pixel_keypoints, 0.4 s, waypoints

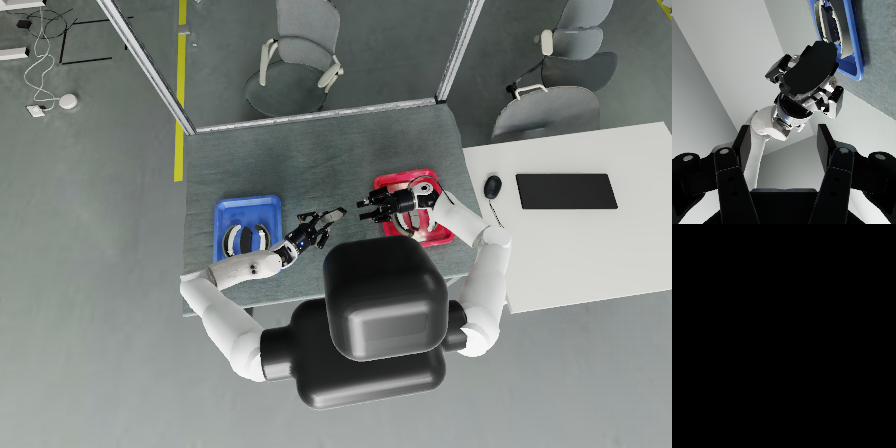R 80 -42 1120, -97 23 6, 19 65 73, 57. L -29 -19 1187, 68 -55 48, -47 -83 -29, 36. Camera 1260, -2 -36 -93

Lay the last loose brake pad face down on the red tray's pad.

R561468500523466497526493503 L465515508494484492495491486
